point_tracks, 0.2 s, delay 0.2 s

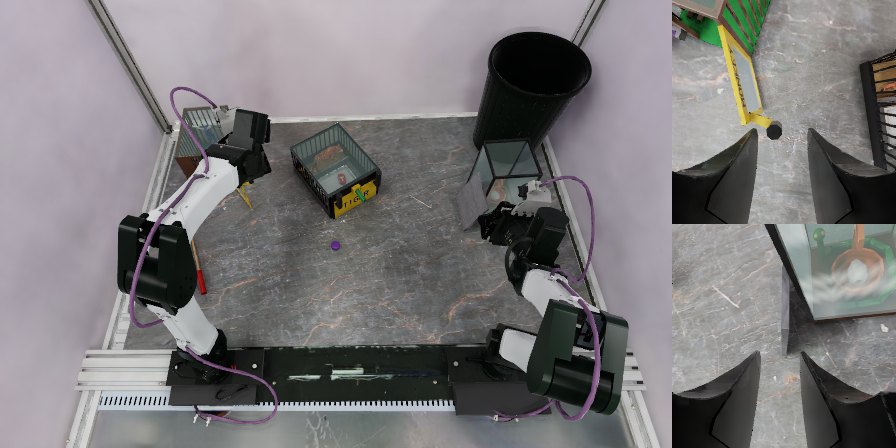R 363 -14 965, -14 -61 78, 97 9 24, 30. L -211 -132 988, -25 -23 94, 92 -37 15, 37. Camera 949, -4 -50 -86
0: (512.7, 251.6, 0.872)
1: (479.4, 217.1, 0.959)
2: (497.7, 219.1, 0.971)
10: (252.1, 175.5, 0.875)
11: (260.4, 165.7, 0.992)
12: (238.1, 173.9, 0.984)

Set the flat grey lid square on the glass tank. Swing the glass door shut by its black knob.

0: (509.8, 241.3, 0.885)
1: (478.6, 206.2, 0.969)
2: (497.3, 208.1, 0.980)
10: (250.7, 178.8, 0.896)
11: (260.0, 169.6, 1.014)
12: (237.8, 177.4, 1.005)
